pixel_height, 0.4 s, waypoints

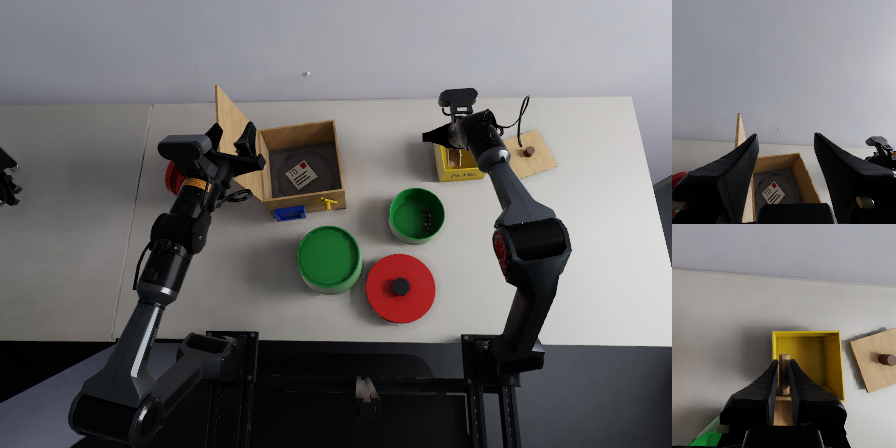R 236 897 506, 3 90 44, 100 -4 3, 11. L -216 636 381, 21 20 96, 95 -25 -15, 63. Camera 1031, -5 95 30, 100 5 0

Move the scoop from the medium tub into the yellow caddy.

R465130119498501501489 L261120365471502492507
